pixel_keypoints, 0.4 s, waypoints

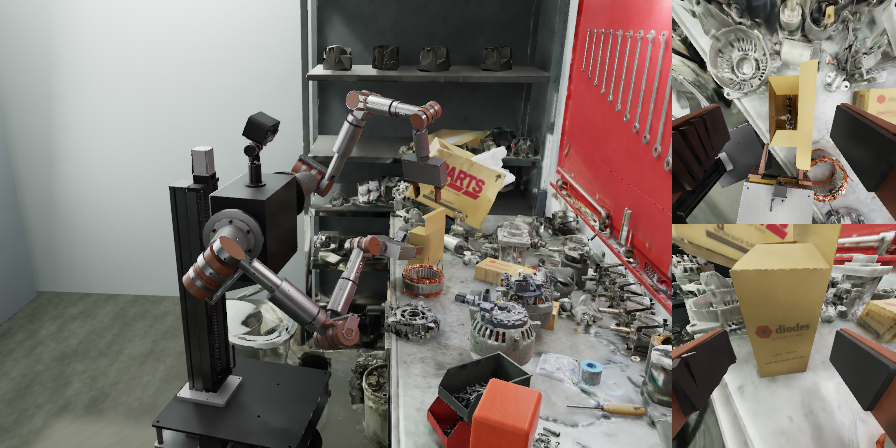R 251 79 2004, 71 2 71, 68 25 -69, 72. L 313 -96 2024, 18 82 55, 78 22 -59, 72. Base. Camera 848, 0 -94 -34

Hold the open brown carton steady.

R555534503566528502587538503 L585415509599466505576458505 B500500500
